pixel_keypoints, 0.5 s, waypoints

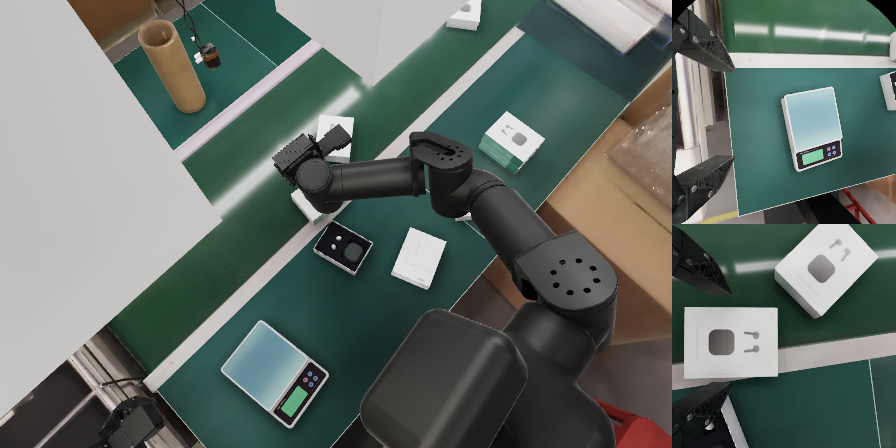R -41 -80 1133, 14 23 96, 62 73 -27, 108. L -317 388 832, 28 9 96, 65 71 -26, 108. Camera 1075, 0 -34 -94

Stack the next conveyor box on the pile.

R477437523472433520500485521 L292836500358842499319756501
